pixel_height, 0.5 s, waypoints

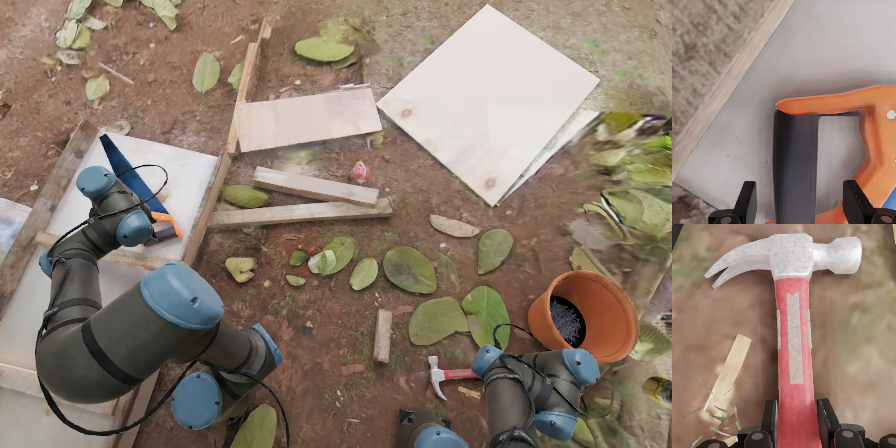R 411 1134 -1, -43 90 -3, -7 1 100, 29. L -545 1025 393, -5 100 0, -38 -2 92, 59. Camera 1135, 0 93 38, 100 0 0

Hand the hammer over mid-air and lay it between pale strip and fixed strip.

R480372005501500500472 L155231109500501501499
